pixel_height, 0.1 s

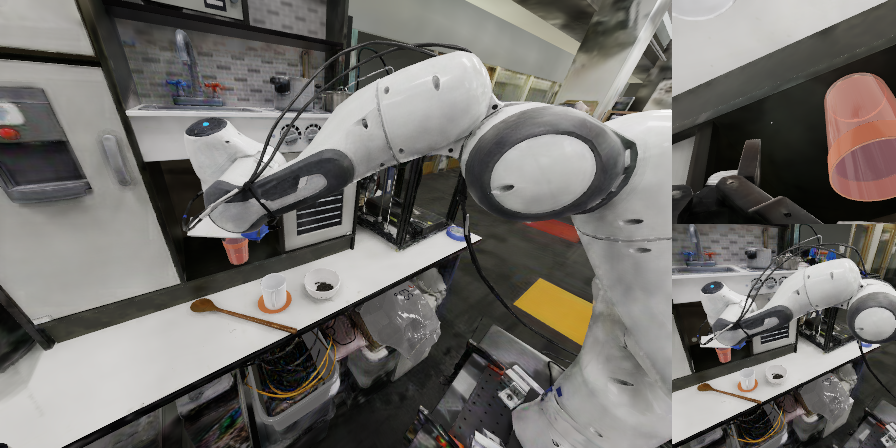R -251 363 551, -9 92 39, -99 -6 -9, 87. Camera 558, 2 48 88, 100 -5 0

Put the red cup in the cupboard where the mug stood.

R244240199502501501499
